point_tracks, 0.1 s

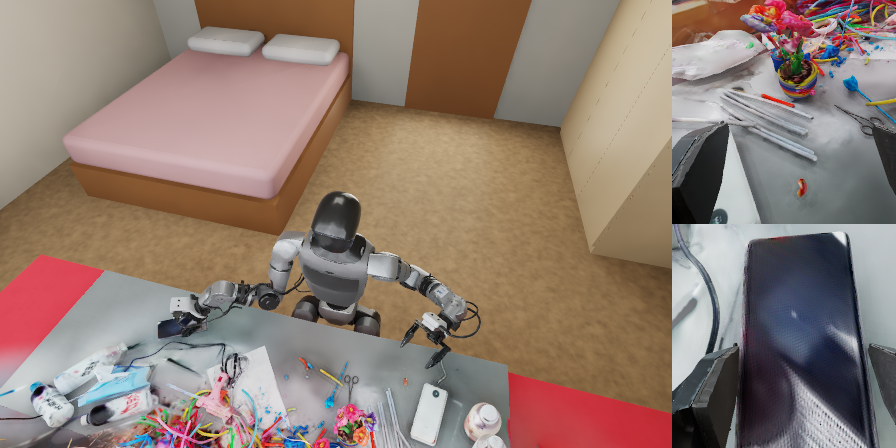R -490 324 1221, -68 61 40, -21 -69 69, 71. L 212 350 1012, -70 66 -25, -64 -44 63, 80. Camera 1141, 0 -70 -71
0: (204.3, 305.0, 1.172)
1: (183.3, 337.2, 1.189)
2: (185.1, 312.4, 1.252)
10: (443.8, 322.1, 1.042)
11: (401.4, 342.8, 1.043)
12: (430.2, 367.4, 0.980)

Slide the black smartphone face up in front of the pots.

0: (205.9, 303.0, 1.165)
1: (185.0, 332.1, 1.187)
2: (184.0, 318.6, 1.221)
10: (443.7, 324.3, 1.036)
11: (400.2, 343.1, 1.046)
12: (426.3, 367.7, 0.974)
